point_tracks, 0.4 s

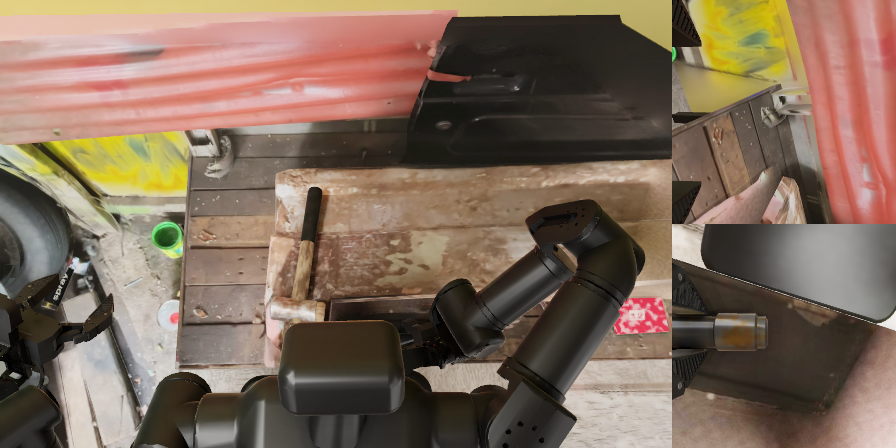R 166 268 1259, -21 17 96, -28 -95 10, 32. L -462 112 1018, 27 -52 81, 94 31 -12, 108. Camera 1297, 0 -34 -94
0: (426.7, 341.1, 1.143)
1: (410.8, 350.0, 1.256)
2: (404.1, 328.0, 1.261)
10: (45.6, 326.4, 0.921)
11: (121.2, 294.4, 1.010)
12: (60.8, 272.4, 1.025)

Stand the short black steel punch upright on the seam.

0: (426.9, 341.6, 1.143)
1: (412.0, 354.2, 1.255)
2: (403.1, 325.3, 1.262)
